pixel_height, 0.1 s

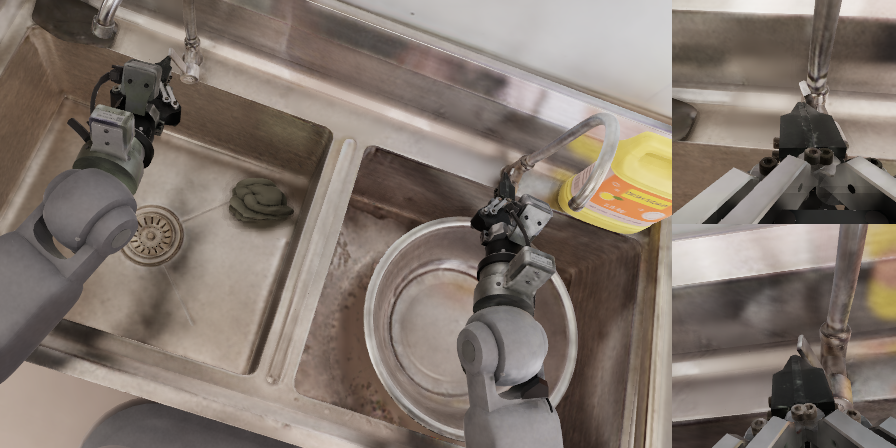R 415 787 341, 26 35 90, 96 0 -28, 0. L -91 790 484, 19 34 92, 98 0 -20, 0. Camera 863, 18 94 30, 98 -19 0

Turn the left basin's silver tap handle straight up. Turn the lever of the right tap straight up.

R506175079500500499500 L169060072500500500500
